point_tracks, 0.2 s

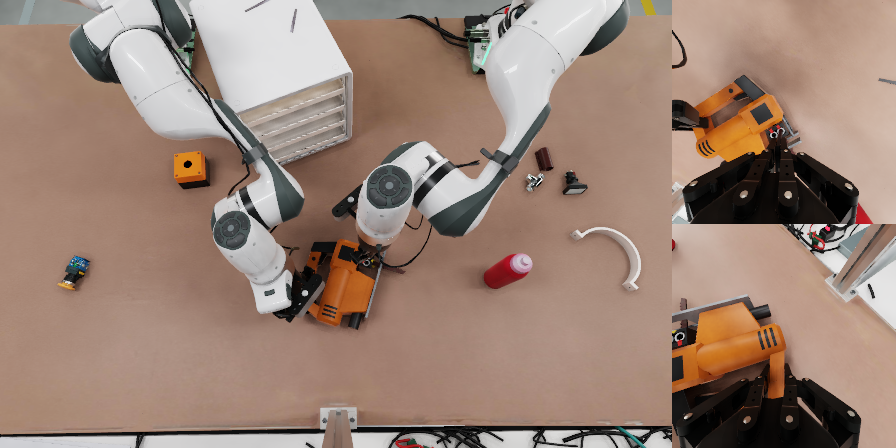R -69 192 956, 32 52 79, -57 77 -27, 25. L 82 63 934, 1 33 94, 74 -64 22, 10. Camera 1010, -1 -34 -94
0: (286.3, 284.1, 0.861)
1: (312.8, 296.6, 0.963)
2: (301.7, 312.1, 0.950)
10: (375.6, 235.1, 0.821)
11: (375.9, 246.7, 0.937)
12: (366.7, 255.1, 0.931)

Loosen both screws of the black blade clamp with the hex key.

0: (286.3, 284.0, 0.862)
1: (309.8, 300.7, 0.959)
2: (304.8, 307.6, 0.954)
10: (374.5, 235.3, 0.829)
11: (373.3, 248.2, 0.944)
12: (367.2, 253.7, 0.940)
